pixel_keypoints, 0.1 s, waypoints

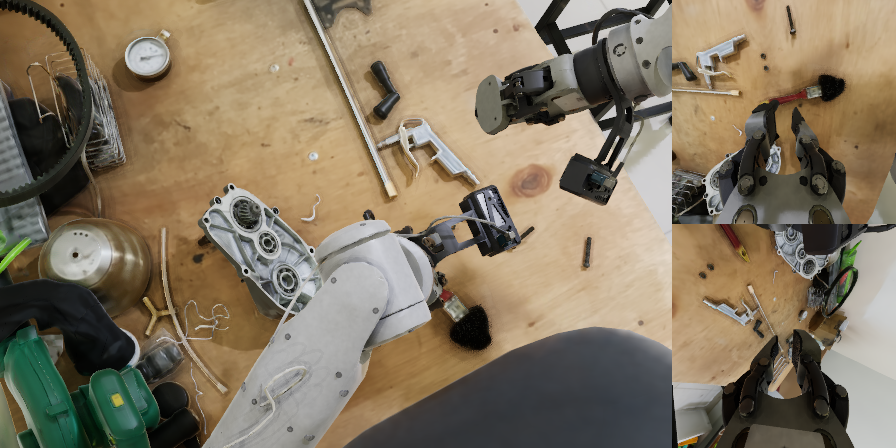R 165 -119 863, -77 25 59, -63 -14 -76, 19. L 112 51 928, 33 -2 94, 41 90 -12, 16. Camera 1017, 0 -26 -97

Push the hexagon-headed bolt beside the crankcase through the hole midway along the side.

R754280500659346502640331498 L577577503607586503597549503
